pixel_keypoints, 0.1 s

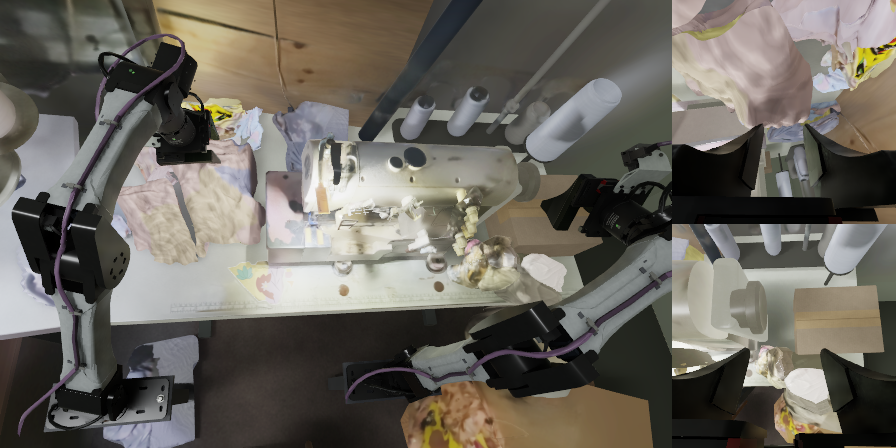R 430 -36 699, -15 -55 82, 98 2 19, 87. L -256 -155 789, -5 18 98, -9 -98 18, 48. Camera 852, 17 -39 -90

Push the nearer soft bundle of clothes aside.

R781528500706469499757472501 L360354509377373507377414507
